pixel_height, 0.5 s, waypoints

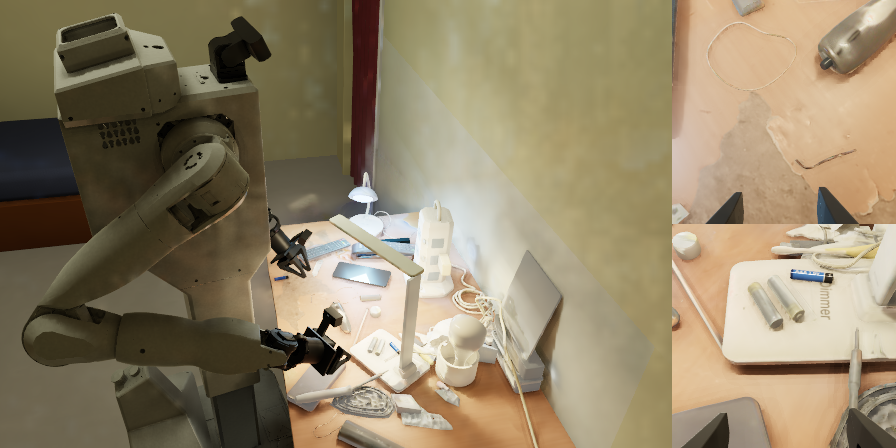R 8 1027 964, 62 58 53, 64 0 -77, 54. L -91 1068 1316, 63 72 -27, -39 0 -92, 33. Camera 1141, 0 56 83, 100 0 0

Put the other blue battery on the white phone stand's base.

R339351114500500500501 L268268052500448503501
